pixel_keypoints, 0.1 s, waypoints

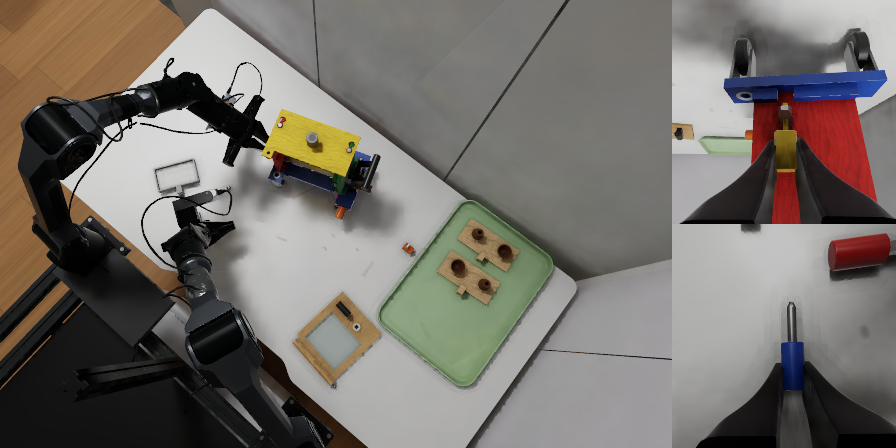R -311 19 1198, -10 -9 99, 95 -31 7, 14. L -150 -170 1129, 66 41 64, 38 -91 18, 14. Camera 1191, 0 -22 -98

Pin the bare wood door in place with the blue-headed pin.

R360521499365514500373511499 L391343505435381502432393504
